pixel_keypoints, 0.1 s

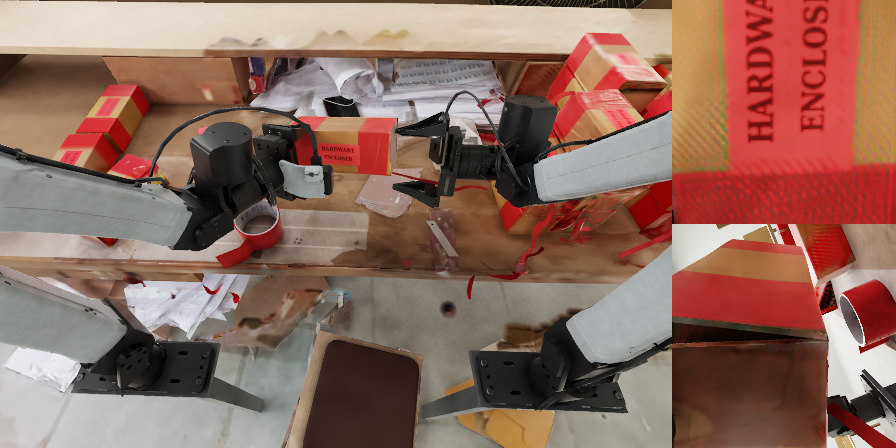R 114 -110 544, -97 -8 21, 5 83 55, 98. L -53 -133 566, 55 -53 64, 8 80 59, 79. Camera 553, -1 -56 -83

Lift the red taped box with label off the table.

R635401490562349481559443485 L427438496480419470477374512
